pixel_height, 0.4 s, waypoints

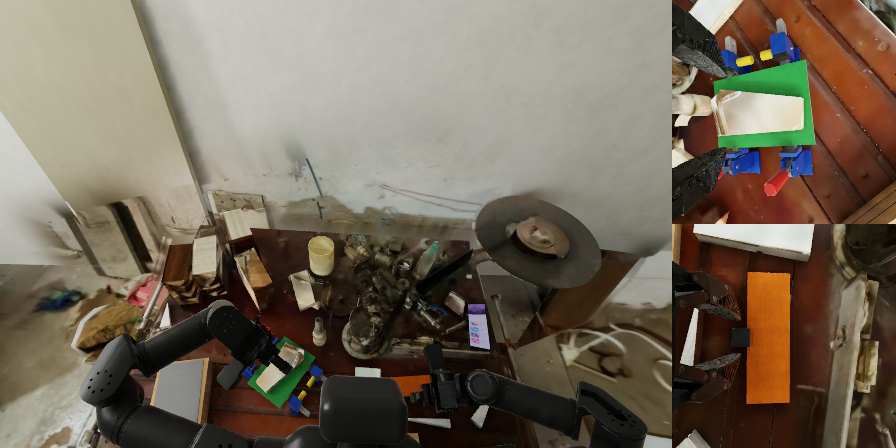R 293 1189 339, -2 98 21, 100 0 7, 43. L -174 1091 424, 16 97 18, -76 1 65, 84. Camera 1226, 1 74 68, 100 -1 0

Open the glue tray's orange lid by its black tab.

R424398027500500500501 L278359136500500500501
